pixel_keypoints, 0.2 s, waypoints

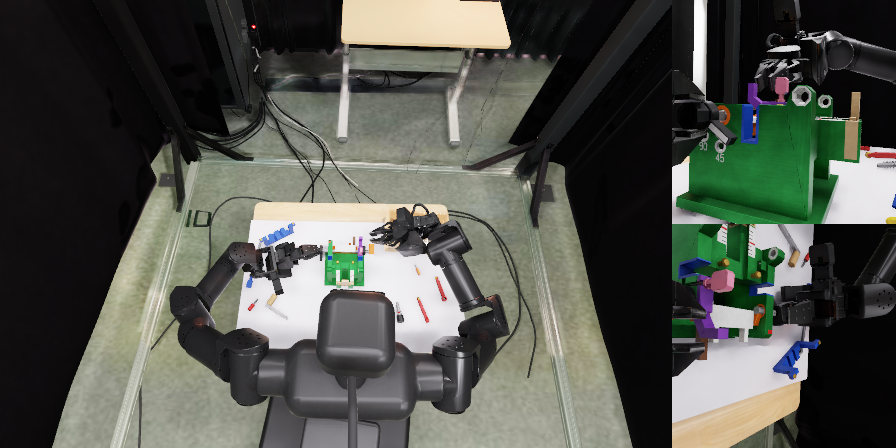R 133 46 1313, -87 19 45, 2 -90 43, 17. L -75 94 1348, 97 -20 12, -1 48 88, 20. Camera 1337, 1 -46 -89

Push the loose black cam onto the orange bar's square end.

R570510500538525502538515498 L447550500479541494480537507
